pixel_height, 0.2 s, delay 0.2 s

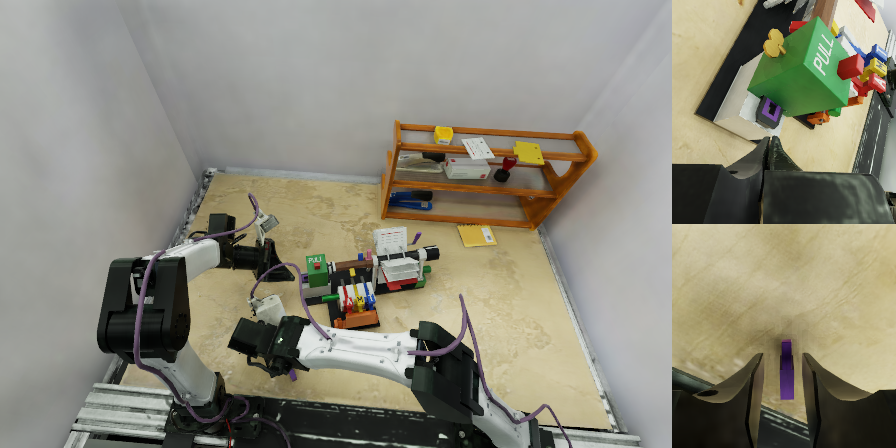R -106 787 217, -18 91 37, 89 0 45, 30. L -104 723 403, 91 37 17, 38 -65 -66, 0. Camera 819, 1 79 62, 100 -2 0

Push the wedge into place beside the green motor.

R286359026498498500499 L290275096500500500500
